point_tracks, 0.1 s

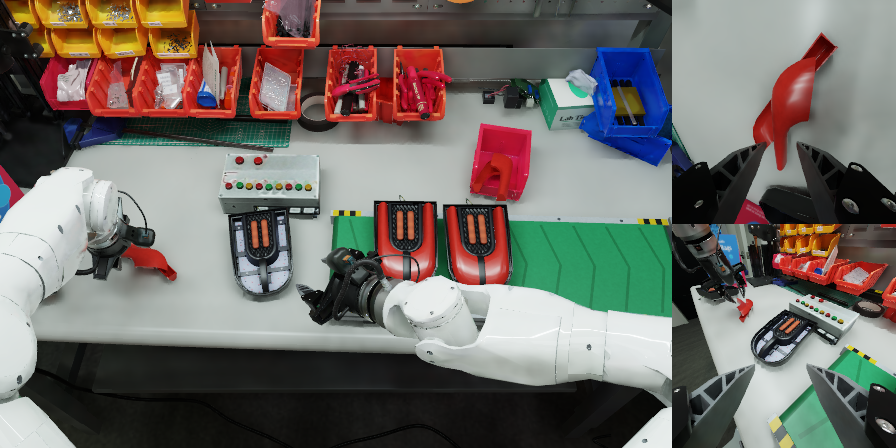R -35 89 977, -62 -15 77, 65 -64 40, 60. L -411 49 1093, -15 28 95, -7 95 -29, 34. Camera 965, -4 -56 -83
0: (361.8, 293.9, 0.885)
1: (299.0, 293.0, 0.961)
2: (330.7, 260.9, 0.993)
10: (102.8, 232.9, 0.979)
11: (115.1, 264.0, 1.085)
12: (120.4, 236.1, 1.101)

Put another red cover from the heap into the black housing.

0: (361.8, 294.0, 0.885)
1: (299.0, 292.9, 0.961)
2: (330.8, 260.9, 0.993)
10: (104.2, 234.2, 0.989)
11: (116.3, 264.6, 1.095)
12: (121.6, 237.3, 1.111)
